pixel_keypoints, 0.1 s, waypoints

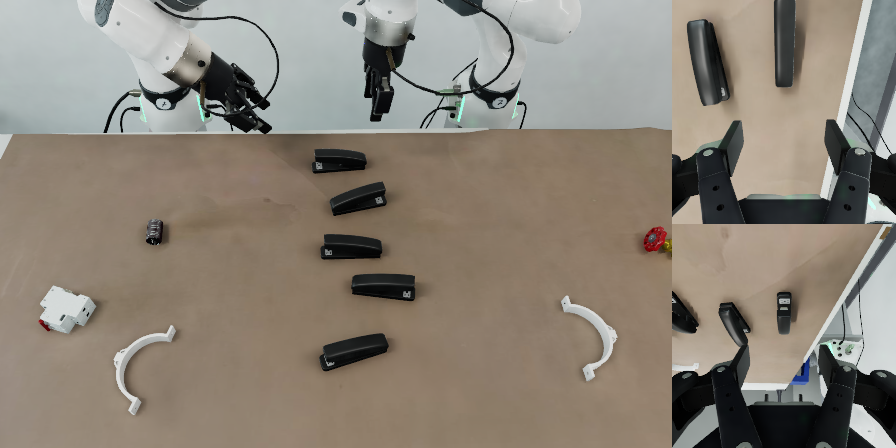R -139 -212 1037, 63 39 67, -11 -81 58, 67. L 73 -235 1045, -9 58 81, -13 -81 57, 67. Camera 891, 2 -58 -81

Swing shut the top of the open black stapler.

done
